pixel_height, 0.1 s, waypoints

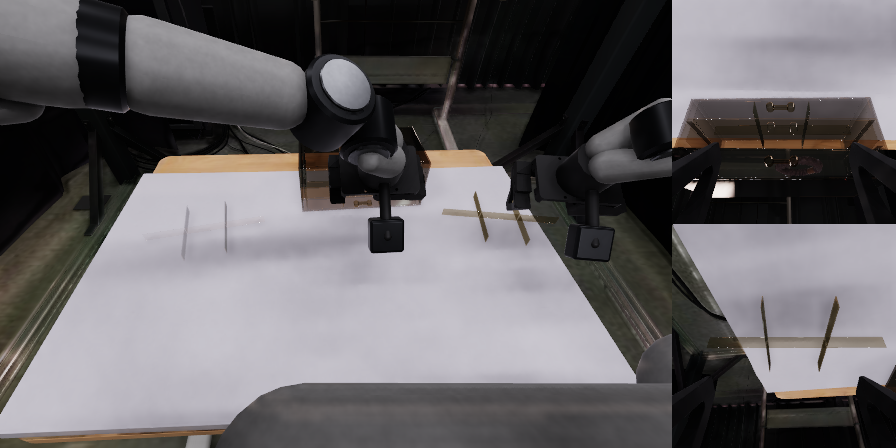R 321 350 378, 5 91 40, -99 0 11, 90. L 55 340 396, -3 87 49, -100 0 -7, 83. Base. Camera 475, 0 72 69, 100 -1 0

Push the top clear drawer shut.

done
